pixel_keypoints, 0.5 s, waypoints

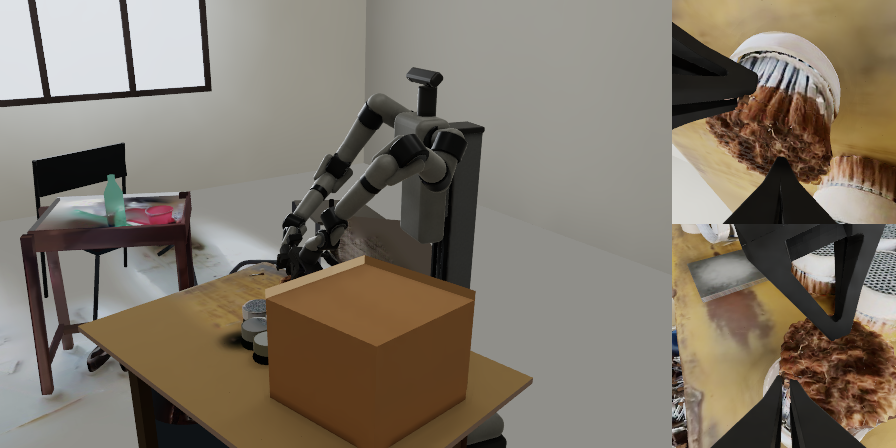R -108 170 1845, 35 66 -66, -93 14 -35, 5. L -124 169 1791, -46 76 46, 49 64 -59, 0. Camera 835, 0 -94 -34

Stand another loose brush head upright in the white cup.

R454542500471580501459583498 L477542501461590501458583501
